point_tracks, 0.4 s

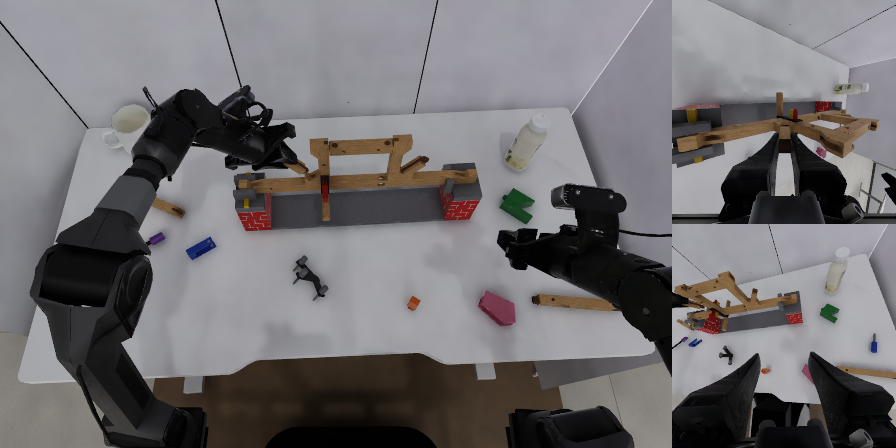R 272 23 615, -21 -21 95, 97 7 23, 60. L -88 -116 764, 58 16 80, 80 -30 -51, 14. Camera 834, -2 -44 -90
0: (591.3, 265.4, 0.500)
1: (501.4, 238.1, 0.605)
2: (549.6, 241.4, 0.624)
10: (235.2, 137.2, 0.667)
11: (293.8, 155.3, 0.755)
12: (279.8, 162.5, 0.772)

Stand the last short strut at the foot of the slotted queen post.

0: (601.8, 274.8, 0.501)
1: (515.9, 249.6, 0.613)
2: (568.2, 246.0, 0.622)
10: (236.1, 138.1, 0.669)
11: (291.5, 157.8, 0.760)
12: (283.2, 162.1, 0.770)
